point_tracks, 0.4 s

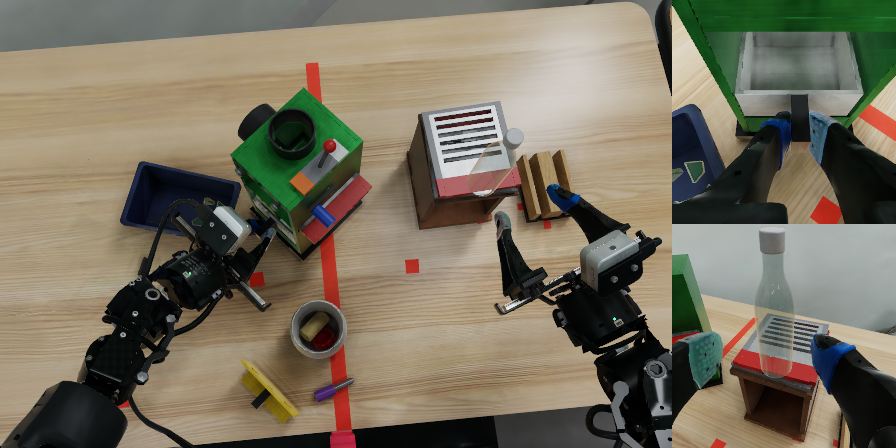R 198 -21 609, -44 -84 31, 90 -43 11, 56. L -93 8 776, 61 -47 64, 72 67 -19, 10. Camera 813, 0 -26 -96
0: (594.5, 306.4, 0.572)
1: (495.6, 219.5, 0.605)
2: (558.8, 188.1, 0.613)
10: (196.4, 278.1, 0.699)
11: (273.6, 237.5, 0.773)
12: (257.8, 222.1, 0.779)

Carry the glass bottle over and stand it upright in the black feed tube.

0: (594.5, 306.4, 0.572)
1: (495.4, 219.7, 0.606)
2: (558.9, 188.1, 0.614)
10: (197.6, 276.5, 0.700)
11: (278.0, 239.5, 0.772)
12: (255.5, 217.5, 0.780)
